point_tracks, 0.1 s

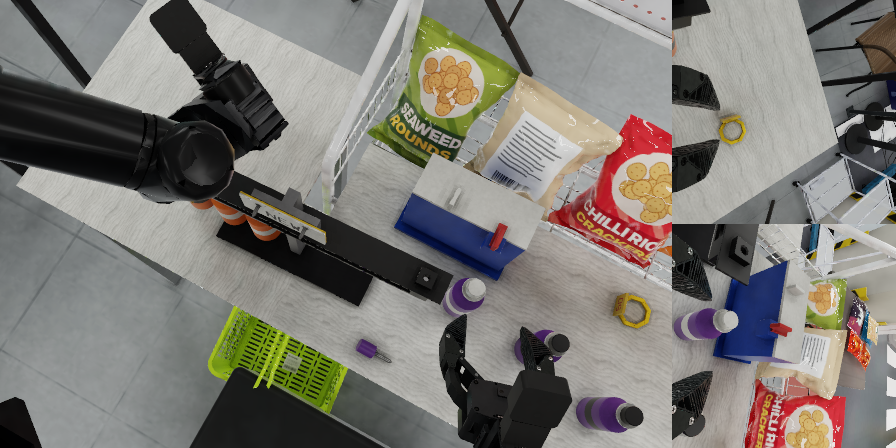R 200 124 791, 15 -61 78, 98 21 -1, 73. L -164 -185 885, -27 -26 93, 79 -61 7, 33. Camera 975, 0 -26 -96
0: (498.7, 400.2, 0.698)
1: (457.3, 313.7, 0.792)
2: (529.2, 329.6, 0.791)
10: (230.4, 99.3, 0.773)
11: (235.6, 82.5, 0.886)
12: (205.7, 104.5, 0.883)

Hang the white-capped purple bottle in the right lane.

0: (475.8, 418.4, 0.745)
1: (439.6, 330.1, 0.832)
2: (509.5, 342.4, 0.828)
10: (230.5, 99.3, 0.773)
11: (235.5, 82.6, 0.886)
12: (206.0, 104.3, 0.883)
